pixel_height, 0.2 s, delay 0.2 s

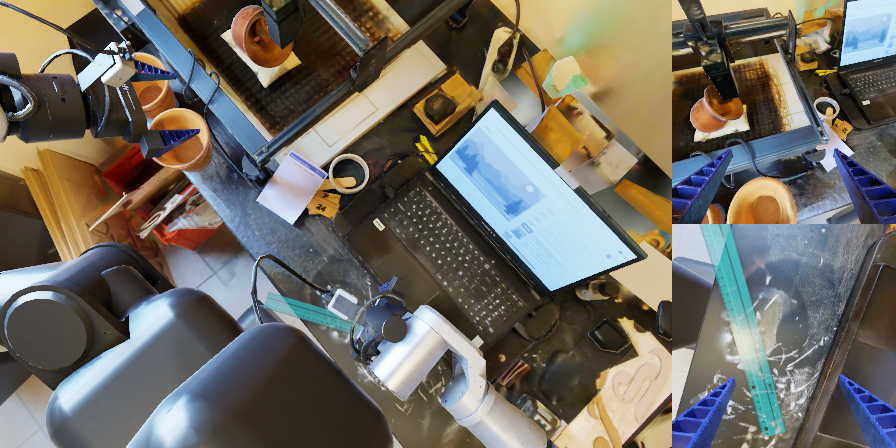R 68 911 -22, -21 96 17, 49 -5 87, 103. L -249 679 317, 75 58 34, 42 -1 -91, 103. Camera 981, 0 99 17, 100 0 0

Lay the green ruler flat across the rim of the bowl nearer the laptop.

R376333054488478485500
